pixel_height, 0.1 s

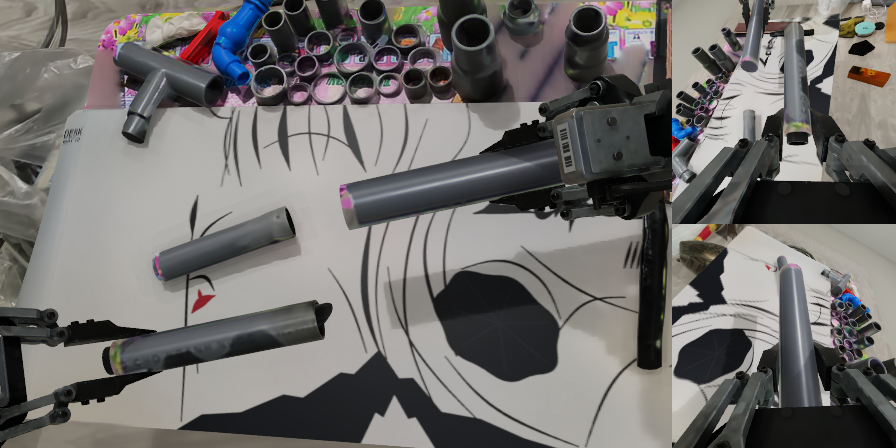R -14 607 266, -79 60 15, -12 -38 91, 34. L -254 548 132, 74 63 25, 14 22 -97, 25. Camera 705, -20 91 36, 98 22 0

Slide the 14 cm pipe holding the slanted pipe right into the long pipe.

R537184109511494503466 L142369153494490499475
